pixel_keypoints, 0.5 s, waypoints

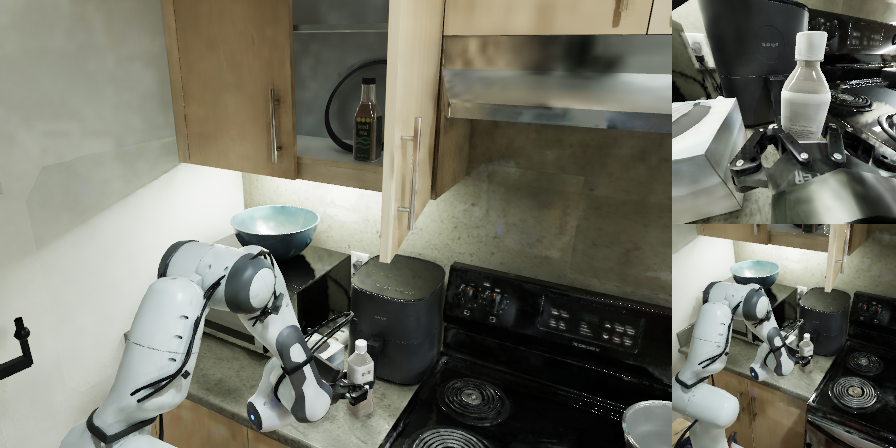R 71 419 1367, 75 -6 66, 65 26 -72, 64. Camera 965, 0 -94 -35

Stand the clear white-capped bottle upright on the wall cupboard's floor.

R486689473515669464526679485
